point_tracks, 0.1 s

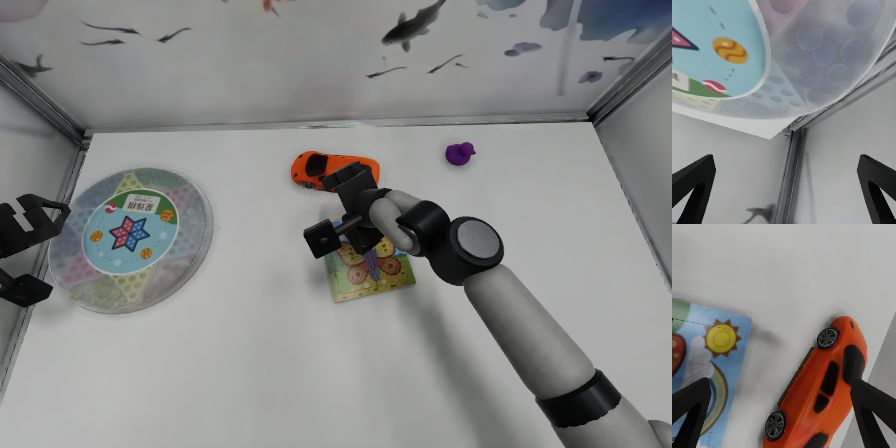R 4 -27 544, -49 -4 87, -42 -86 -28, 89. L -489 -6 506, -8 -30 95, -92 39 5, 89. Camera 551, 1 -39 -92
0: (379.8, 208.6, 0.440)
1: (350.7, 235.1, 0.560)
2: (324.9, 180.8, 0.529)
10: (-41.6, 247.5, 0.392)
11: (8.9, 233.4, 0.509)
12: (67.4, 207.6, 0.504)

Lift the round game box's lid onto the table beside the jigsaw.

0: (321.0, 207.6, 0.424)
1: (310.7, 230.8, 0.548)
2: (271.8, 181.7, 0.512)
10: (-41.5, 247.5, 0.392)
11: (8.9, 233.4, 0.508)
12: (67.3, 207.6, 0.504)
